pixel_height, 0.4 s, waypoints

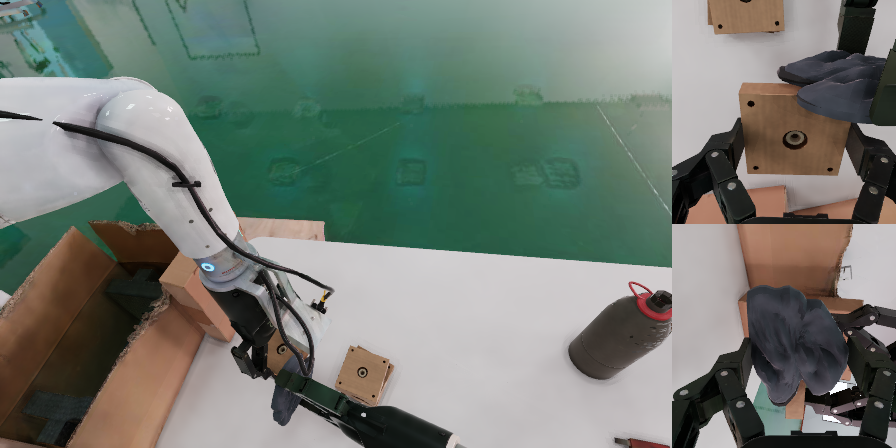R -131 546 156, -86 23 45, -20 -97 10, 73. L -150 556 215, 6 100 -6, -45 -3 -89, 79. Camera 712, -9 75 66, 99 12 0

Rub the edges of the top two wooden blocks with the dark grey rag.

R300366168500498501459 L287350157501500499459
